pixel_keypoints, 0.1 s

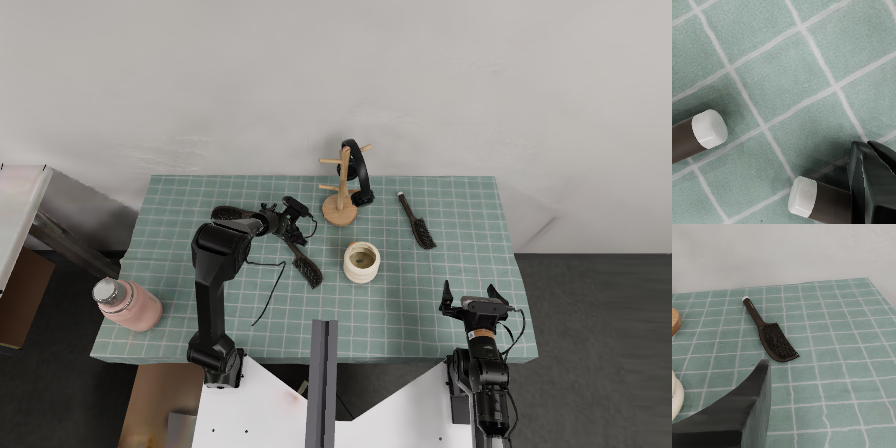R 321 154 927, 6 -67 74, 100 9 0, 100. L -137 30 1209, 13 17 98, 81 55 -20, 0. Camera 1099, 1 -47 -88

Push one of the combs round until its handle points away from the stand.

R642659500 L435515488447529489442523489
